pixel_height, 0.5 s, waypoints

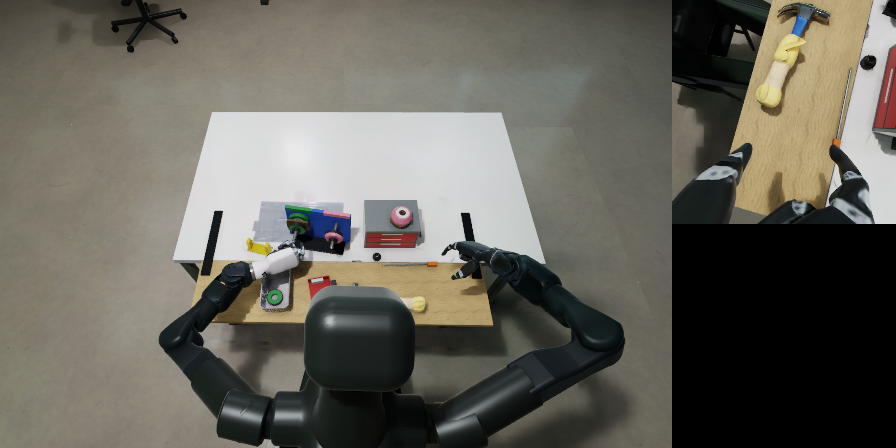R 320 1059 517, -39 91 -12, -23 3 97, 69, tips 8 79 176, 8 164 188, -5 90 119, -23 94 124, -42 95 121. L -153 1133 640, 18 20 96, 98 0 -18, 36, tips -14 108 165, -14 168 173, 1 110 113, 22 112 112, 38 116 113. Camera 1257, -1 85 53, 100 1 0

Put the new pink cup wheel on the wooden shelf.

R427238201504497484513t500498500i500504499l500500500 L286255127476486486506t500500500i500500500l500500500
